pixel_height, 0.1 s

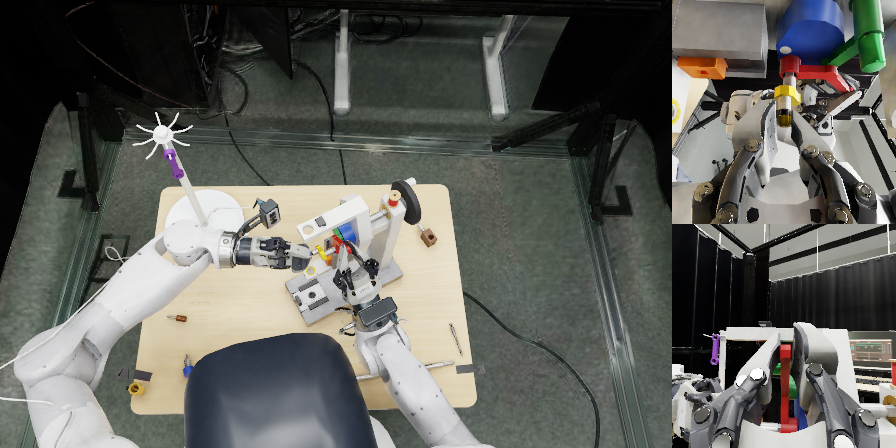R 40 876 390, -32 -75 58, 89 -1 46, 8. L -35 970 411, 100 0 -6, 0 -100 7, 11. Camera 1255, 2 90 44, 100 -2 0

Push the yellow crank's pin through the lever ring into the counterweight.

R347246379500500500492 L310254286500500500489
